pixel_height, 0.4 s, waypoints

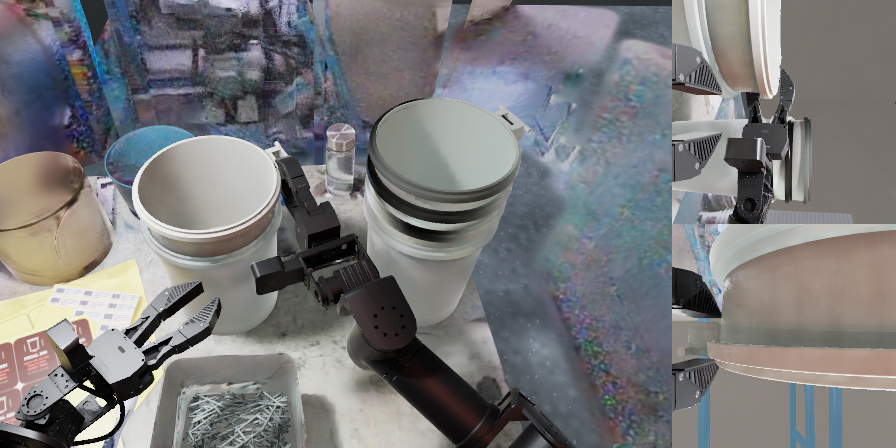R -73 665 704, -40 0 91, 1 -100 0, 40. L -179 695 462, 66 0 75, 75 -2 -66, 37. Camera 975, 2 75 66, 100 -2 0

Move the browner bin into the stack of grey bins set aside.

R286170311500501499460 L205298279500500500501
